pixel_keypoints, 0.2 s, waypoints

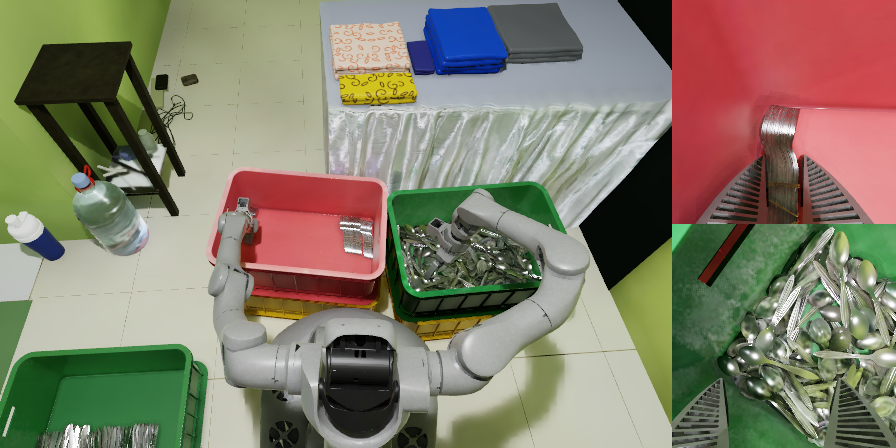R 358 149 1439, -5 51 86, 74 -56 37, 119. L -353 -5 1713, -4 -1 100, 100 6 4, 39. Camera 1481, 1 -54 -84

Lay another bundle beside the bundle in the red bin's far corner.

R611541500589582500614546500 L412501483427502485409500484
